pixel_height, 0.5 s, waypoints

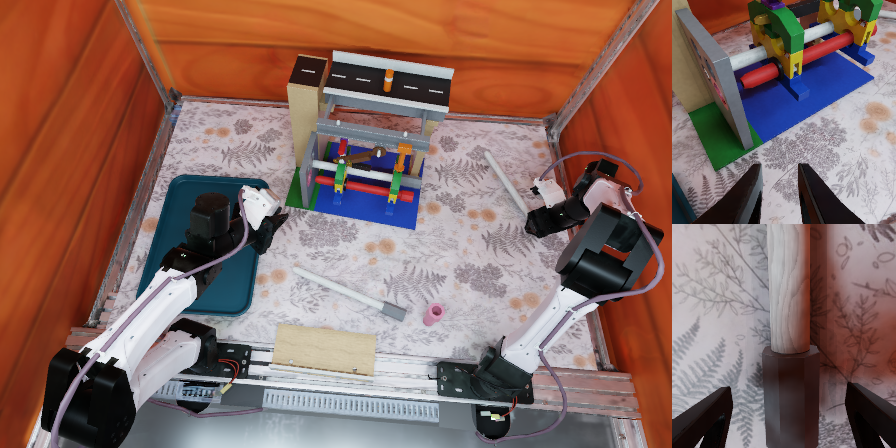R 534 913 485, -8 97 22, 94 0 34, 63. L -108 770 430, 66 42 62, 69 0 -73, 22. Camera 940, 1 88 47, 100 -2 0

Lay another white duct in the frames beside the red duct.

R539225026501499500497 L281215171500500500501
